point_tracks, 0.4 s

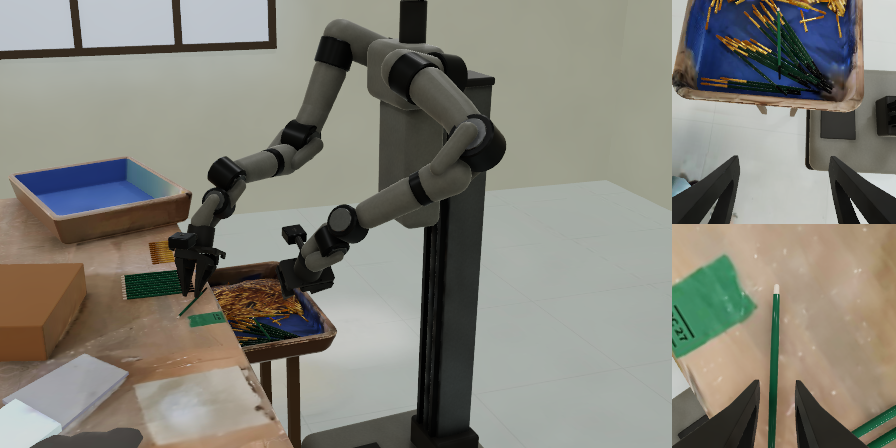R -295 137 1637, -13 98 -17, -97 -9 22, 22. L -80 143 1697, -24 55 80, 91 -15 38, 59. Base. Camera 716, 0 -94 -34
0: (200.8, 233.8, 1.658)
1: (201.0, 292.6, 1.633)
2: (181.7, 290.3, 1.642)
10: (310.7, 262.3, 1.601)
11: (315.6, 288.0, 1.712)
12: (280.8, 295.0, 1.682)
base: (0.000, 0.000, 0.000)

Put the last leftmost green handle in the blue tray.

0: (200.4, 236.9, 1.661)
1: (200.9, 295.7, 1.636)
2: (180.9, 293.2, 1.645)
10: (310.7, 262.3, 1.601)
11: (315.9, 288.1, 1.713)
12: (280.5, 295.2, 1.682)
